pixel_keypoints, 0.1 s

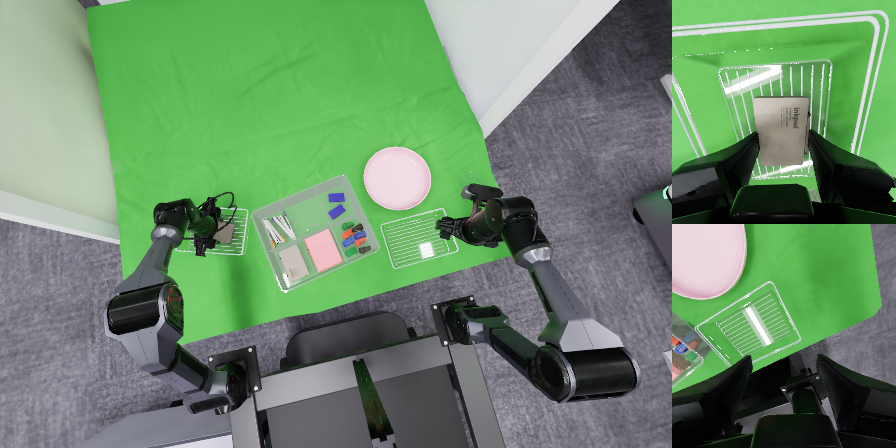R 312 31 745, 1 23 97, 98 19 -5, 80. L -355 23 882, -1 22 98, 12 -97 22, 59. Camera 884, 0 -22 -97

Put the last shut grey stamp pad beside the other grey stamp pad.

R646503500605513500641525500 L362498489383494489378529491
